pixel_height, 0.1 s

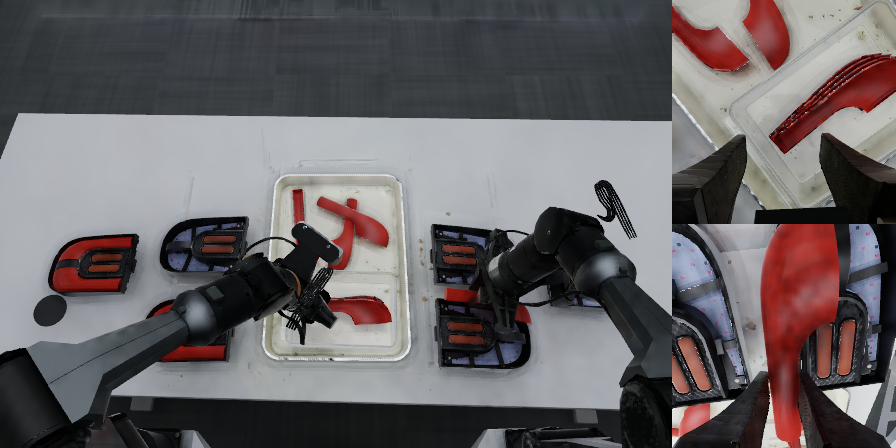R 220 756 234, -27 96 -5, -10 -8 -99, 21. L -64 752 241, 15 95 27, 78 5 -62, 54. Camera 856, -1 90 43, 100 2 0

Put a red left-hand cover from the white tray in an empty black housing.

R478301094496500500479 L318293100507525503501
